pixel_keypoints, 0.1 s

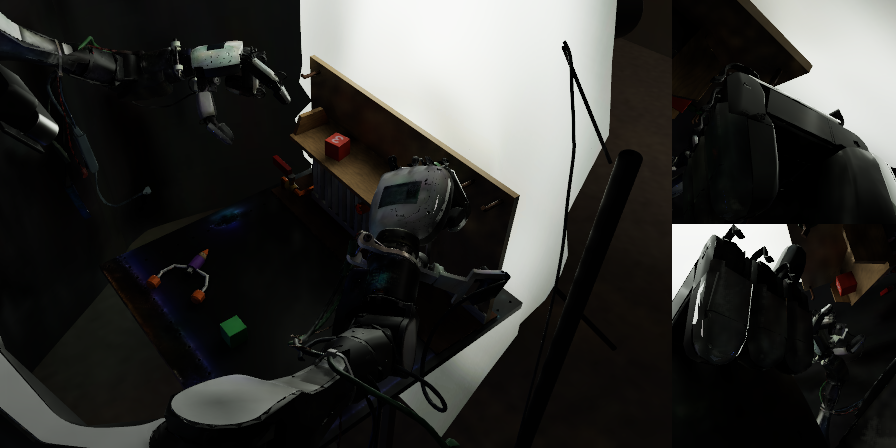R 116 -1 818, -2 4 100, -19 98 -4, 75, tips 35 120 67, 36 18 75, 24 73 2, 39 70 -12, 51 69 -27. L -137 -185 1100, 56 83 -1, 82 -56 -11, 96, tips 3 -137 88, 5 -15 91, 14 -77 23, 30 -77 13, 48 -76 3. Camera 775, 0 -75 -67

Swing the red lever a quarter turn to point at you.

R596470522586442521584535516t501496500i501504500 L388253501451320510395369516
